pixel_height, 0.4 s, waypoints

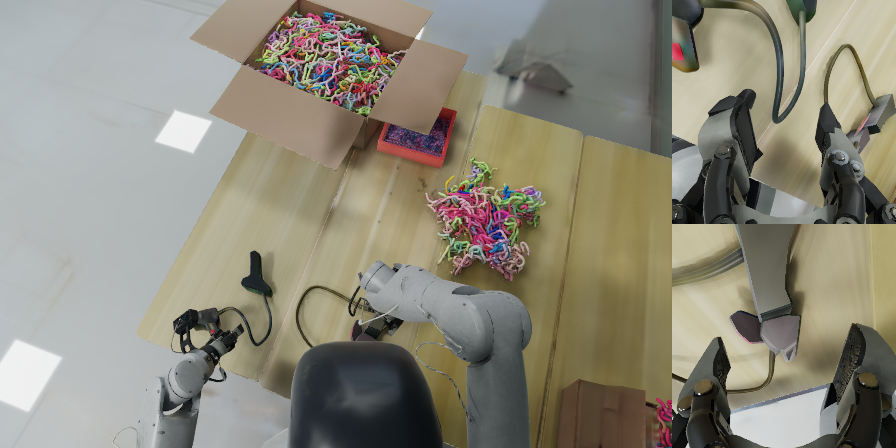R 141 1197 338, 8 100 0, 75 -6 -66, 84. L -258 1180 290, 28 72 64, 73 -59 34, 44. Camera 1318, 1 89 46, 100 -1 0

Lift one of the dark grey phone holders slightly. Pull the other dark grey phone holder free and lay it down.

R384317139500500500501 L230334152500500500501
